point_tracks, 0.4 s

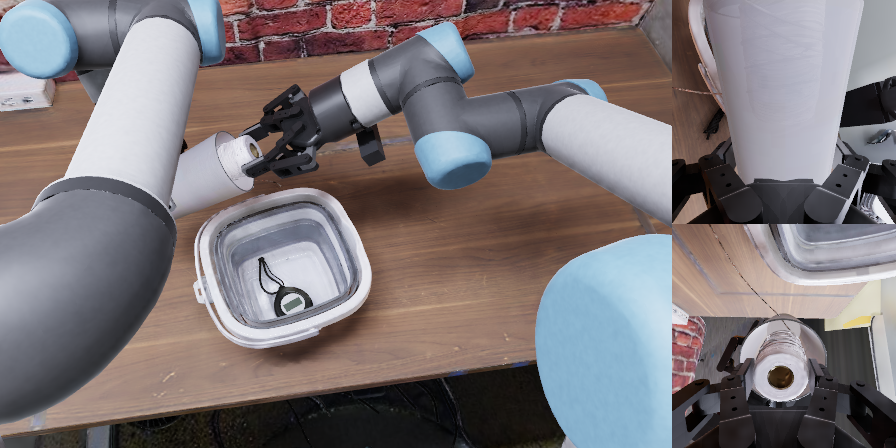R -112 -98 783, -87 37 32, 15 83 -54, 47. L -226 -46 825, 35 82 44, -10 51 -86, 77. Camera 875, 0 -55 -84
0: (330.2, 113.2, 0.745)
1: (251.5, 133.2, 0.801)
2: (255.3, 170.7, 0.765)
10: (134.6, 115.2, 0.772)
11: (165.4, 207.8, 0.783)
12: (188.2, 176.7, 0.867)

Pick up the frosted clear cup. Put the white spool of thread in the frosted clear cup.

0: (327.0, 116.6, 0.748)
1: (250.0, 147.4, 0.794)
2: (251.4, 162.4, 0.779)
10: (134.6, 115.2, 0.772)
11: (170.5, 200.8, 0.801)
12: (183.8, 182.6, 0.849)
